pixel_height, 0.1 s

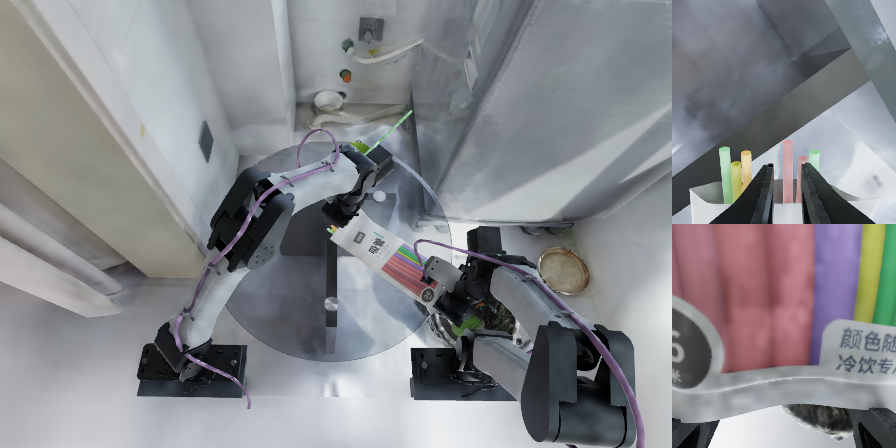R 275 839 238, -10 99 8, 62 0 79, 71. L 24 825 446, -13 98 15, 58 -4 81, 14. Camera 859, 2 89 45, 100 -2 0

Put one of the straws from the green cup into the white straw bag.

R449300020500500500499 L336219020496500505506
